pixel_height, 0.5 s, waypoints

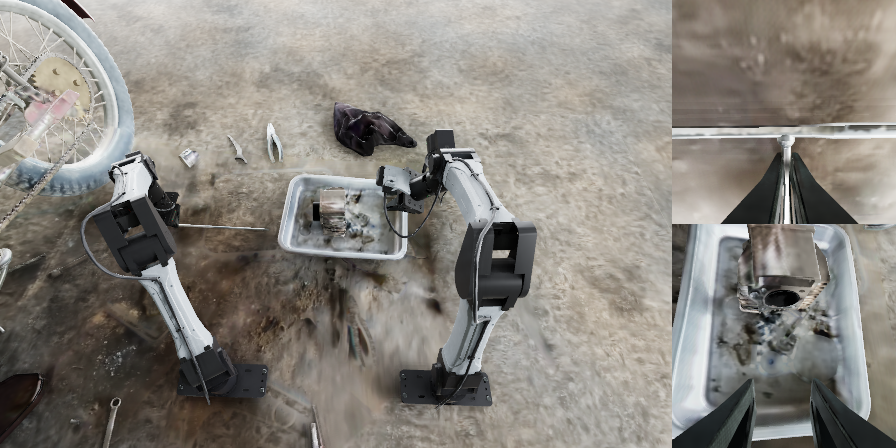R 130 731 503, -60 78 19, 10 -16 98, 40. L -483 864 516, -2 100 0, 5 0 100, 7. Camera 884, -1 86 51, 100 1 0

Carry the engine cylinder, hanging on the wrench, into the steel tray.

R389200153500500500501 L175225011499500499493
